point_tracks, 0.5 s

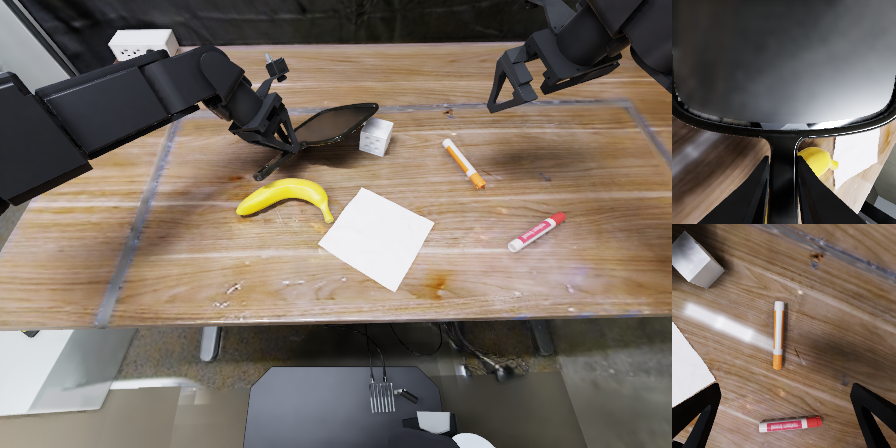R 273 -189 438, -13 23 96, 91 -36 21, 99. L -83 -140 538, 60 43 67, 68 17 -71, 21. Base. Camera 463, 0 -50 -87
0: (603.9, 22.9, 0.322)
1: (489.7, 106.2, 0.425)
2: (553.2, 84.4, 0.450)
10: (235.2, 98.6, 0.457)
11: (296.8, 146.2, 0.523)
12: (283.8, 146.5, 0.552)
base: (0.000, 0.000, 0.000)

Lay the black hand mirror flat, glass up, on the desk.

0: (604.0, 23.0, 0.322)
1: (489.7, 106.2, 0.425)
2: (553.3, 84.4, 0.450)
10: (201.2, 91.7, 0.478)
11: (258.1, 141.4, 0.557)
12: (253.1, 140.1, 0.571)
